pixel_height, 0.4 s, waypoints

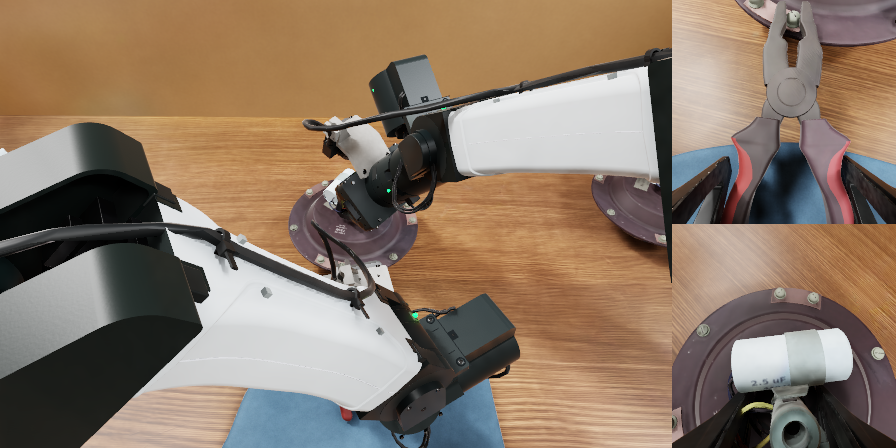R 18 443 440, -42 79 44, 69 -3 72, 39. L 20 497 266, -17 73 66, 97 1 24, 69. Camera 531, -1 74 67, 100 1 0

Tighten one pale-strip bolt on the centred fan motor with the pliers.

R353203087500500500489 L346330052481517496493
